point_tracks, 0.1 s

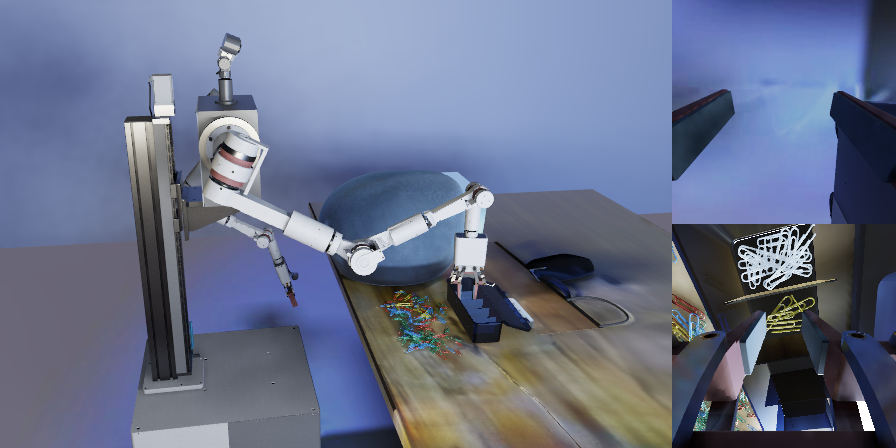R 367 210 1860, 0 94 33, 100 3 -8, 33. L -169 313 2667, 30 88 38, 18 34 -92, 78. Base. Camera 873, 0 -94 -34
0: (469.3, 259.1, 1.820)
1: (456.8, 298.1, 1.862)
2: (475.8, 298.9, 1.858)
10: (284.4, 276.3, 2.622)
11: (295.7, 307.0, 2.622)
12: (292.7, 296.1, 2.713)
base: (0.000, 0.000, 0.000)

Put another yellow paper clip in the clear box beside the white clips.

0: (469.3, 246.0, 1.808)
1: (457.4, 285.6, 1.850)
2: (474.5, 286.4, 1.846)
